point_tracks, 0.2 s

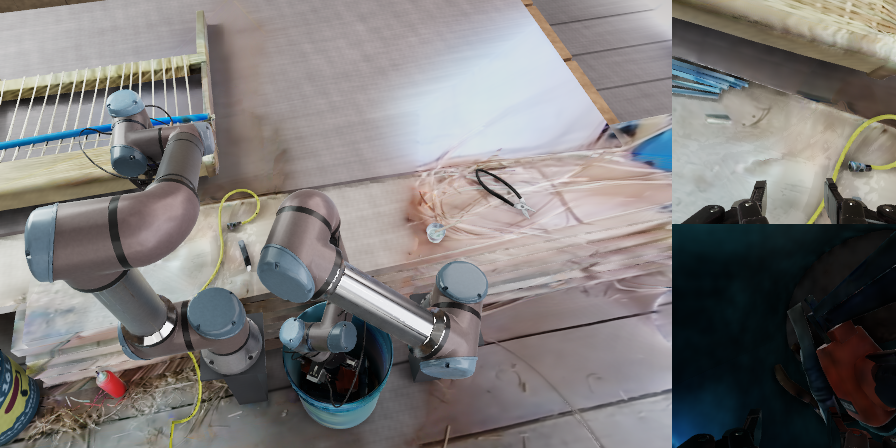R 58 428 1528, 56 48 67, -73 -10 68, 55. L -474 -102 1402, 0 55 83, 88 -40 26, 49. Camera 1363, 0 -55 -83
0: (332.7, 354.8, 1.447)
1: (365.0, 370.8, 1.503)
2: (346.1, 363.7, 1.553)
10: (149.9, 157.9, 1.302)
11: (175.4, 181.9, 1.411)
12: (151.0, 191.6, 1.393)

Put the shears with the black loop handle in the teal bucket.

0: (330.2, 352.0, 1.429)
1: (362.9, 368.4, 1.485)
2: (343.9, 361.2, 1.535)
10: (149.9, 157.9, 1.302)
11: (175.5, 181.8, 1.411)
12: (150.8, 191.6, 1.393)
